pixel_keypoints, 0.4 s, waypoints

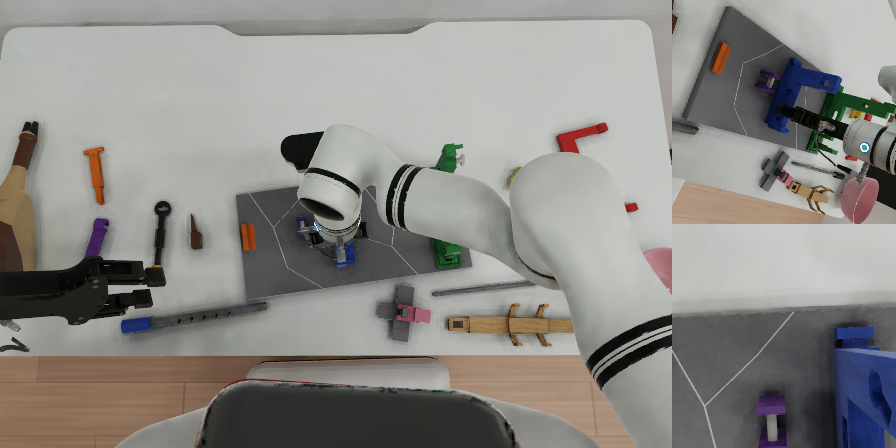R 3 28 823, 2 23 97, 99 -14 1, 14. L -200 67 535, 77 2 64, 53 -59 -61, 37. Camera 861, -2 -22 -98

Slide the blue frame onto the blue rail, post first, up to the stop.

R500491503493520503511516503 L172608501315576503301615498
